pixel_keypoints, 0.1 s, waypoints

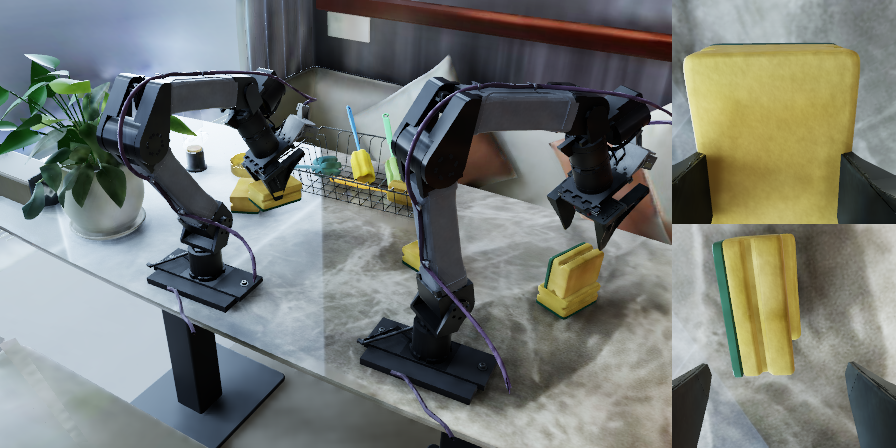R 422 11 1113, 40 64 66, 50 45 -74, 72. L -131 -70 1366, 38 64 67, 55 43 -72, 56. Camera 757, 0 -85 -52

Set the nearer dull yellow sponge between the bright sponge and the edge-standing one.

R757457474751513472789553470 L440383476475454481458437475
